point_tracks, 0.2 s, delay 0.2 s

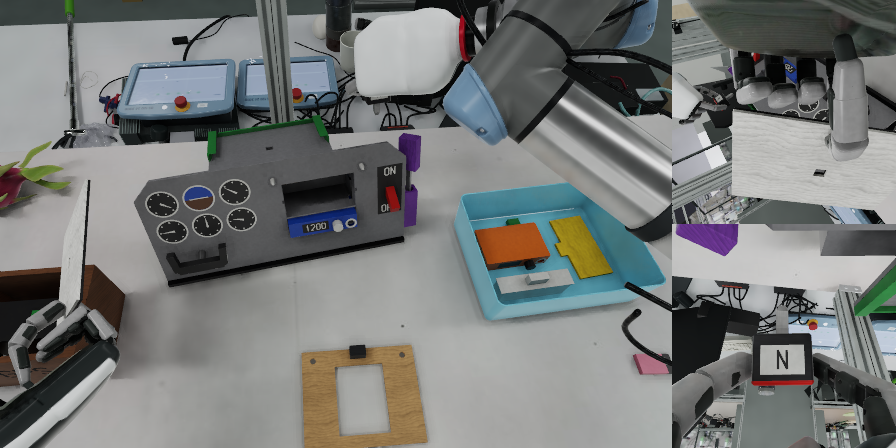R 69 -235 753, -13 -5 99, -98 18 -12, 42, tips -6 75 238, -4 139 227, -24 81 150, -42 83 144, -64 89 139. L -345 109 561, -38 -68 62, 79 10 60, 5, tips 7 105 224, 3 131 219, 19 91 151, 38 92 152, 53 88 141. Camera 794, 1 -53 -85
0: (394.1, 66.4, 0.634)
1: (393.2, 85.2, 0.757)
2: (358.7, 90.2, 0.750)
3: (-0.006, 0.075, 0.238)
4: (-0.004, 0.139, 0.227)
5: (-0.024, 0.081, 0.150)
6: (-0.042, 0.083, 0.144)
7: (-0.064, 0.089, 0.139)
10: (67.5, 395.4, 0.486)
11: (78.7, 308.6, 0.568)
12: (55.7, 308.9, 0.553)
13: (0.007, 0.105, 0.224)
14: (0.003, 0.131, 0.219)
15: (0.019, 0.091, 0.151)
16: (0.038, 0.092, 0.152)
17: (0.053, 0.088, 0.141)

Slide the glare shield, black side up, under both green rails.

0: (394.0, 66.4, 0.634)
1: (381.5, 86.9, 0.754)
2: (370.3, 88.5, 0.752)
4: (-0.004, 0.138, 0.227)
10: (118.1, 324.6, 0.431)
11: (142.3, 233.7, 0.512)
12: (123.8, 234.0, 0.507)
15: (0.018, 0.091, 0.151)
